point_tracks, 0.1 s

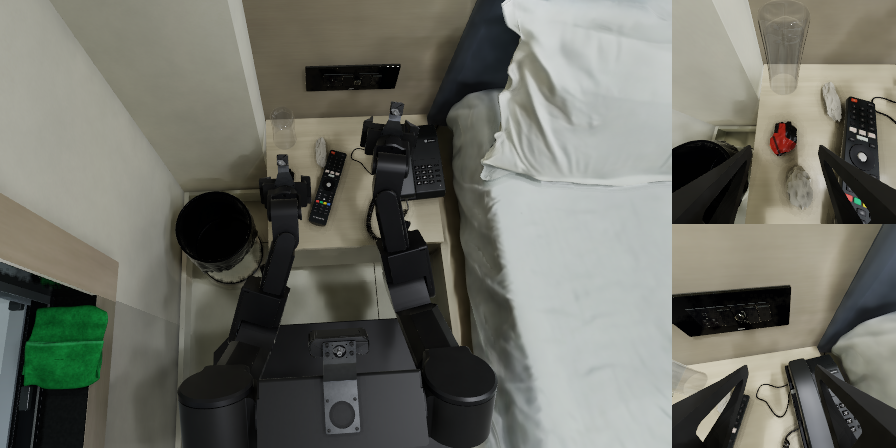R 123 -235 1099, 7 -69 72, 99 11 2, 76. L -126 -111 1195, -8 -50 86, 100 -5 6, 75. Camera 1548, 4 -31 -95
0: (389.5, 153.2, 1.013)
1: (368.2, 120.6, 1.098)
2: (409.2, 125.3, 1.100)
10: (285.2, 201.9, 1.091)
11: (304.8, 179.4, 1.197)
12: (267.0, 181.1, 1.192)

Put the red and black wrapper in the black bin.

0: (389.4, 153.3, 1.013)
1: (368.1, 120.6, 1.098)
2: (409.3, 125.3, 1.100)
10: (288.2, 199.5, 1.102)
11: (304.6, 177.0, 1.211)
12: (267.0, 181.2, 1.202)
